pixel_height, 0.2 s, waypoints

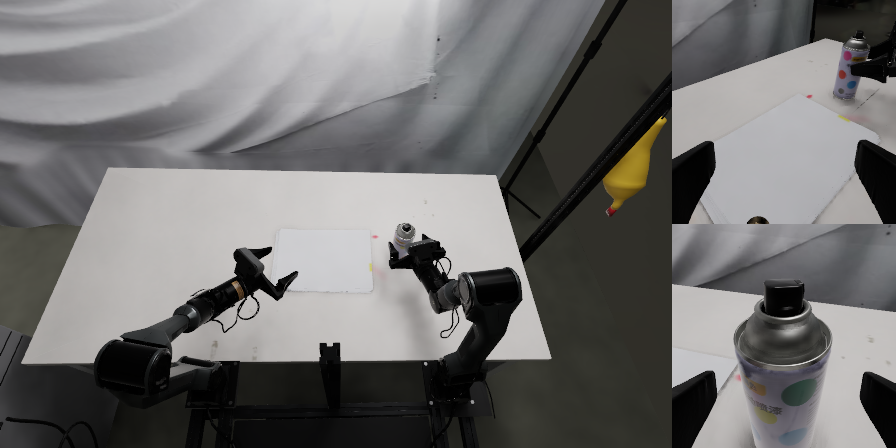R 206 939 542, -25 33 91, 97 1 26, 99. L -157 868 439, 66 33 68, 72 0 -70, 99. Camera 1039, -1 84 54, 100 1 0

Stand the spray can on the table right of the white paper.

R415252124500499500501 L280263170500500500501
